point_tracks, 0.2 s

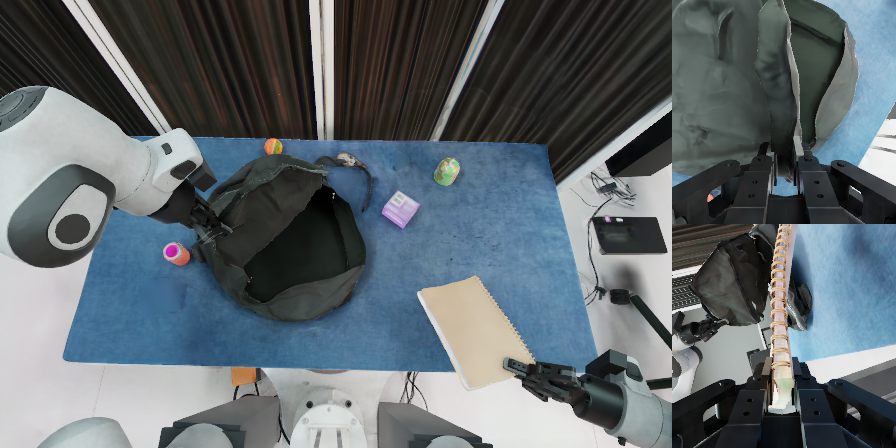R 320 260 649, -90 -29 32, 7 63 77, 12. L -204 5 634, 33 36 88, 53 69 -48, 11. Camera 848, 1 -37 -93
0: (588.8, 397.7, 0.610)
1: (516.5, 365.4, 0.637)
2: (511.0, 371.1, 0.661)
10: (170.0, 198.2, 0.529)
11: (223.1, 232.9, 0.626)
12: (216.5, 220.7, 0.641)

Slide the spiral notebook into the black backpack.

0: (566.5, 373.7, 0.608)
1: (492.1, 352.8, 0.633)
2: (489.6, 356.2, 0.649)
10: (169.8, 197.4, 0.526)
11: (222.6, 229.8, 0.626)
12: (218.3, 221.8, 0.636)
